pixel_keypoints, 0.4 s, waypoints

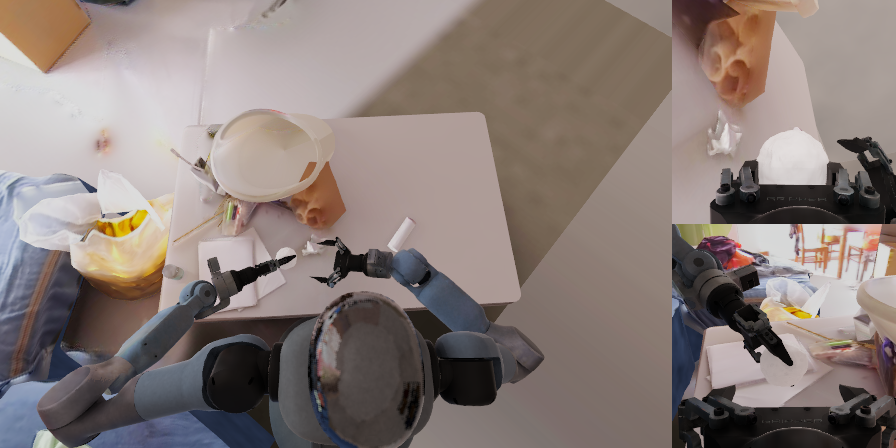R -70 111 1065, -90 -2 44, 17 -93 32, 103. L -145 107 1109, 84 -34 43, 40 -17 -90, 61. Camera 1218, 0 -33 -94

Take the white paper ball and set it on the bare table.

R512559500472584499480526499 L420573500457550517454551483
